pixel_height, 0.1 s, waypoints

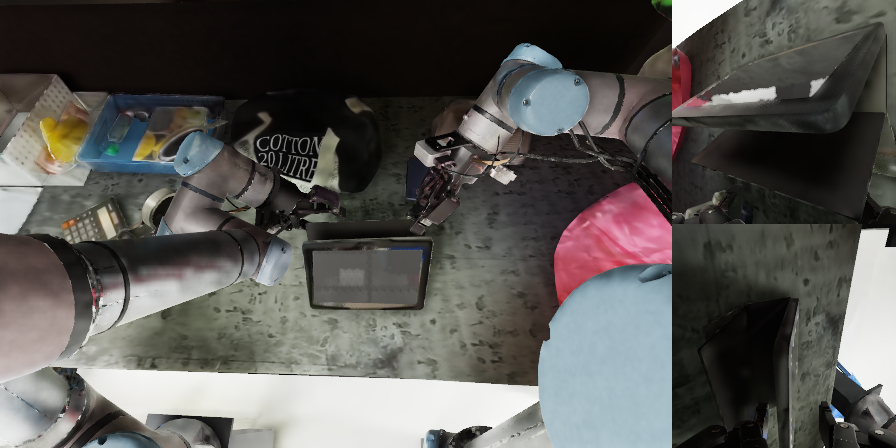R 138 592 326, -49 76 -44, -4 -52 -85, 44. L -26 675 371, 68 73 -1, -73 68 1, 87. Camera 774, -1 88 48, 100 2 0

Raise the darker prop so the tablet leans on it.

R463225204527500499532 L329232120501502501500
